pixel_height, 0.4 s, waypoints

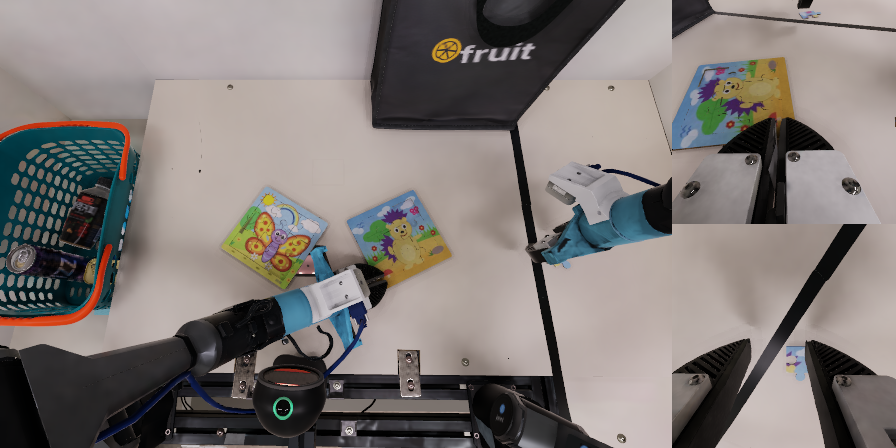R 368 539 125, -5 100 5, 85 2 52, 52. L 69 564 58, 81 50 31, 35 2 -94, 4. Camera 585, -1 96 28, 100 1 0

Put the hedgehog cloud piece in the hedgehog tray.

R565248027497498500501 L368286000495500509499
